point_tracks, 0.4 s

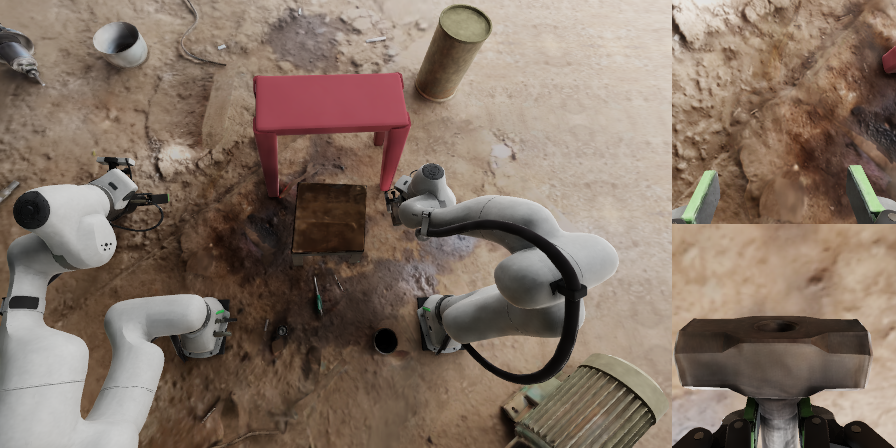R 294 -47 1167, -2 34 94, -13 -93 34, 28. L -561 -81 832, -2 -17 99, 100 -1 2, 91. Camera 1175, 4 -31 -95
0: (412.7, 201.1, 1.054)
1: (405.9, 218.0, 1.158)
2: (403.5, 207.9, 1.175)
10: (122.9, 200.8, 0.714)
11: (170.8, 197.5, 0.833)
12: (134.1, 197.6, 0.831)

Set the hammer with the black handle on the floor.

0: (411.3, 202.2, 1.104)
1: (403.6, 214.8, 1.214)
2: (402.6, 210.6, 1.221)
